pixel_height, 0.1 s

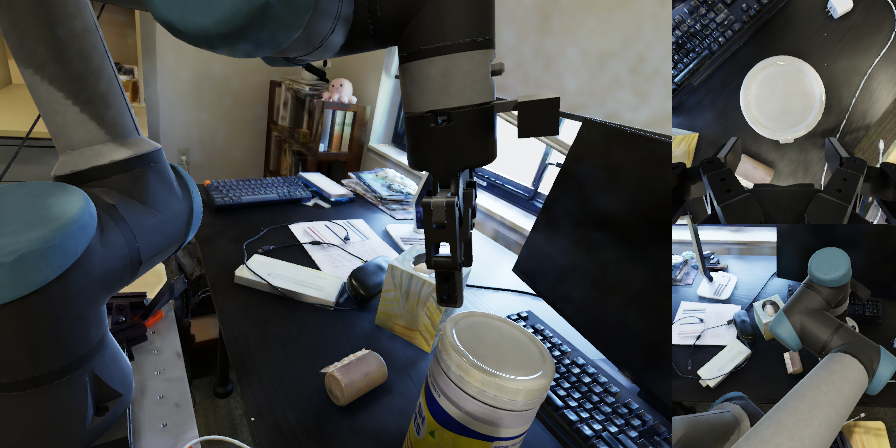R 143 177 310, 28 95 -12, -41 0 -91, 74. Camera 448, 6 41 91, 99 -14 0

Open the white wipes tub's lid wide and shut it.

R445284258497496493459
